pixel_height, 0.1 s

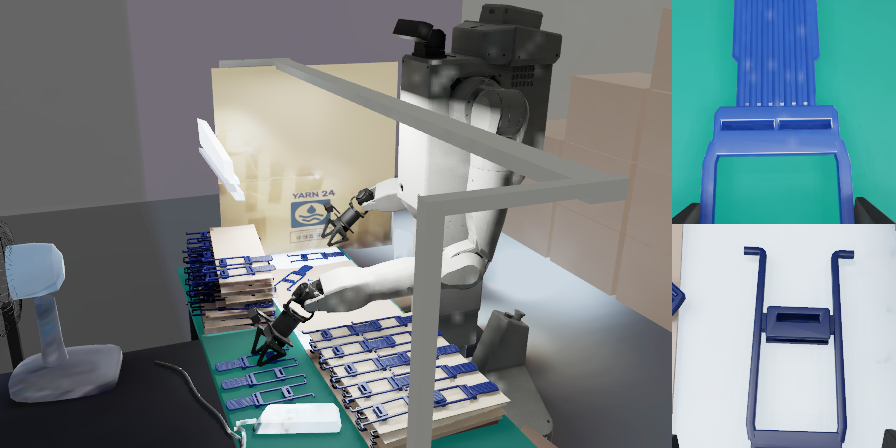R -33 884 2254, -71 67 -21, -29 -1 96, 75. L -210 941 1532, -64 73 -23, -34 0 94, 56. Camera 960, 0 34 94, 100 0 0

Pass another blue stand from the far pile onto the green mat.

R327239076500501500501 L259357018500500500474
